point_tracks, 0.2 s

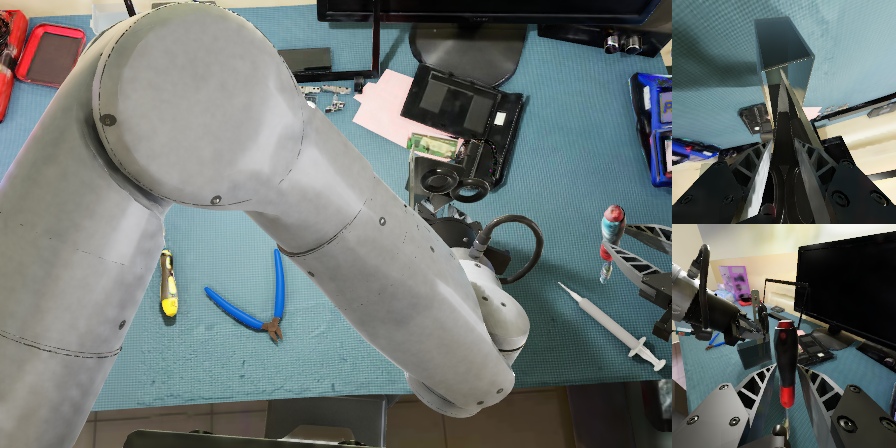R 304 16 637, -67 -48 57, 67 -71 20, 23. L 127 -27 715, 8 -51 86, -95 -31 -10, 26. Camera 807, 0 -28 -96
0: (736.9, 300.2, 0.569)
1: (607.3, 253.3, 0.633)
2: (630.4, 224.6, 0.642)
10: (449.8, 256.5, 0.612)
11: (423.2, 195.4, 0.713)
12: (458.9, 207.4, 0.717)

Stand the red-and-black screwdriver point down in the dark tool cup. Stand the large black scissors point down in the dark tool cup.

0: (736.9, 300.3, 0.570)
1: (613.5, 245.7, 0.635)
2: (624.2, 232.3, 0.639)
10: (449.8, 256.7, 0.612)
11: (433.5, 199.0, 0.714)
12: (449.0, 204.2, 0.716)
